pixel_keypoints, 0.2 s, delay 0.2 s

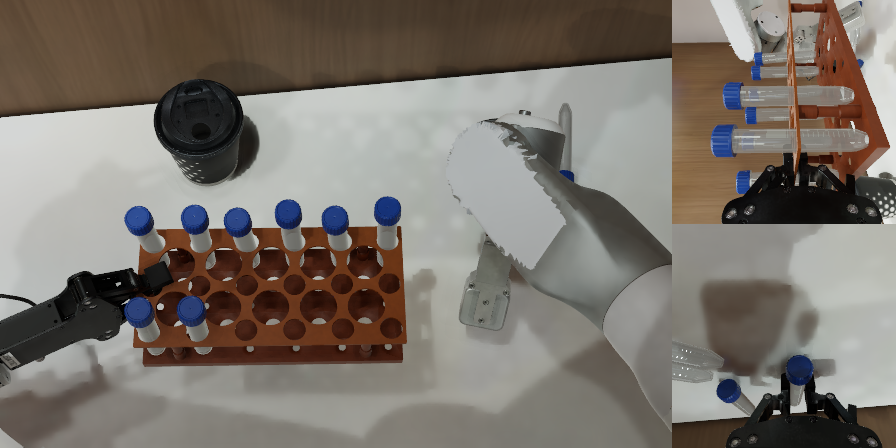R 172 -45 1070, 9 -2 100, -98 -18 9, 13. L -145 46 828, 90 -40 19, -1 42 91, 4. Camera 970, 0 -42 -91

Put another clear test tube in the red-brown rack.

R675416475675424478656419477 L183676500325590498321577502
